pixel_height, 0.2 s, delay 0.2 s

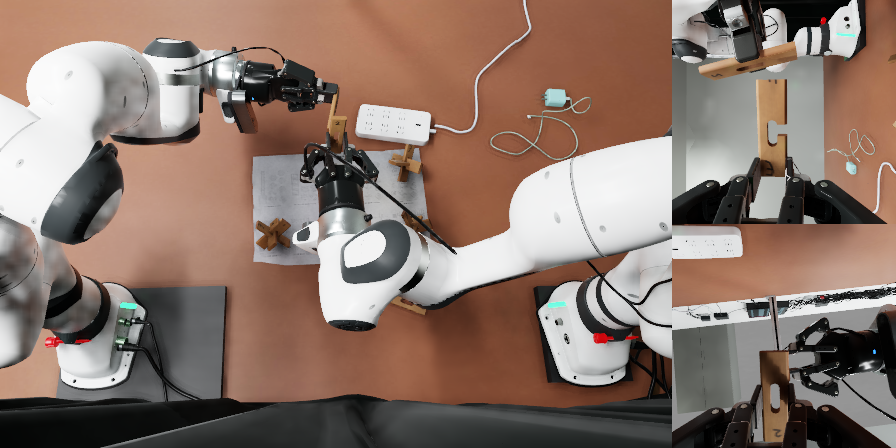R 10 767 428, -5 21 98, -99 -9 -4, 27. L -1 789 541, 99 -1 -17, 1 100 1, 27. Camera 1102, 1 94 33, 100 -1 0

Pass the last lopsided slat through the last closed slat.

R331145321496498497473 L331094313500500500473
